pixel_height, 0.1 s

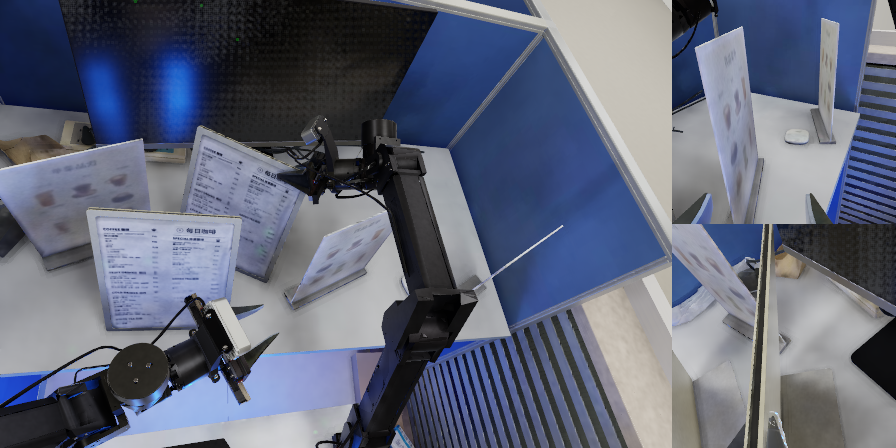R 92 612 466, -88 46 11, 29 33 90, 5. L 77 622 191, 83 3 56, 56 -1 -83, 45. Camera 878, 25 82 51, 96 -30 0

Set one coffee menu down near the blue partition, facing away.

R284174276500498504495 L262324257500500500501
